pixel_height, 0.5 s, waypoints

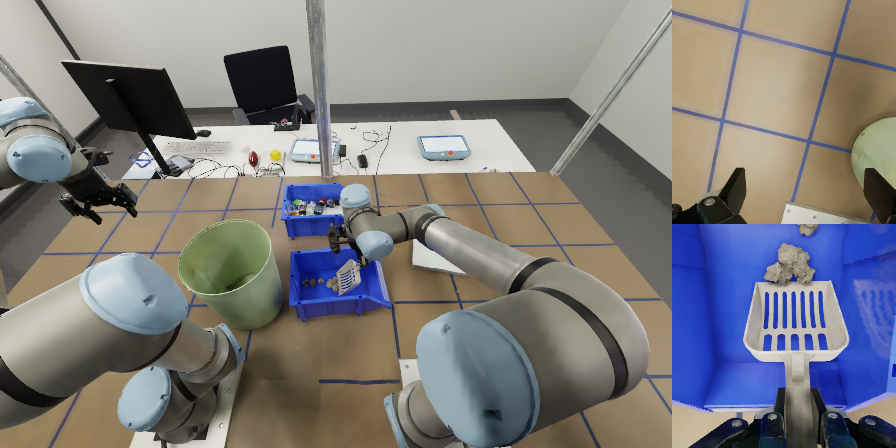R 69 771 492, 11 99 0, -9 2 100, 21. L -616 538 495, 0 100 0, 97 0 26, 88. Camera 917, -2 76 65, 100 3 0

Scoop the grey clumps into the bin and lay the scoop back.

R350263147500501501479 L119219379
